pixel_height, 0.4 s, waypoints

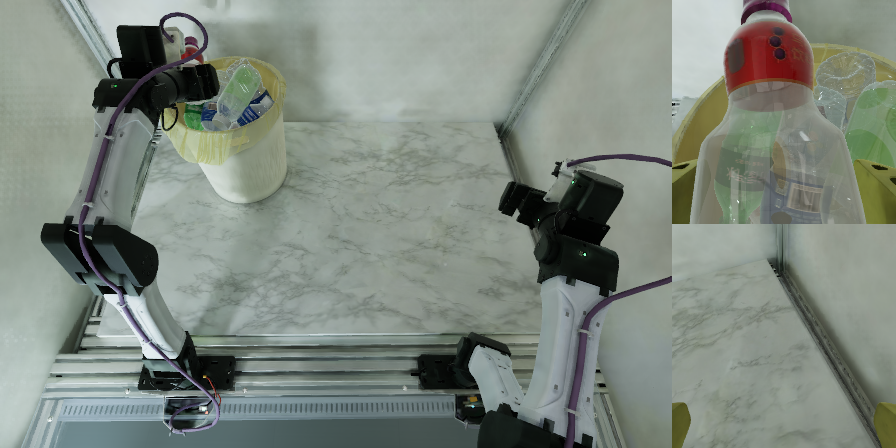R 399 555 381, 31 54 78, 93 0 -37, 93. L -304 496 642, 2 52 85, 99 -11 5, 72. Camera 851, 1 86 51, 100 -1 0

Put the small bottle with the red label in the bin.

R541200296500500500501 L192082350499500500460
